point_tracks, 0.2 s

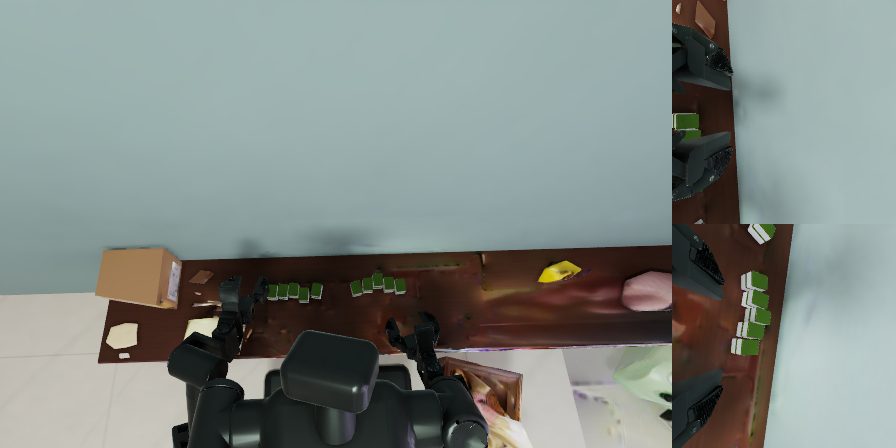R 221 284 1241, -15 -51 84, 98 -19 6, 82. L -257 164 1160, 4 -51 86, 100 3 -3, 54. Camera 1395, -1 -38 -93
0: (417.3, 341.5, 1.140)
1: (389.5, 315.9, 1.238)
2: (420.5, 309.5, 1.244)
10: (240.0, 306.3, 1.057)
11: (262.4, 279.0, 1.159)
12: (238.0, 278.1, 1.161)

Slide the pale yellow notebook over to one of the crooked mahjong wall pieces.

10: (233.0, 316.8, 1.074)
11: (254.8, 290.7, 1.180)
12: (231.7, 290.4, 1.181)
